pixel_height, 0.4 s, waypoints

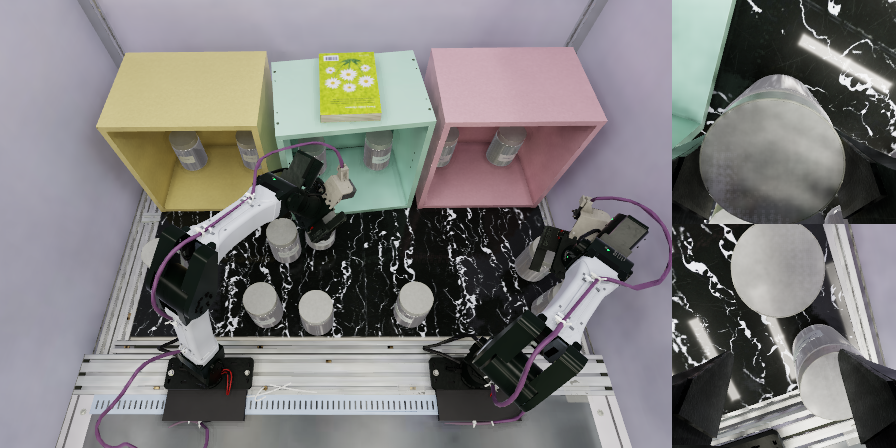R 492 826 350, 20 83 52, 94 -2 -35, 86. L -50 865 488, 48 84 23, 44 0 -90, 81. Camera 974, -1 87 49, 100 1 0

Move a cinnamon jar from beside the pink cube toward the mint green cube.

R554267143501500503501 L320223105501502498469
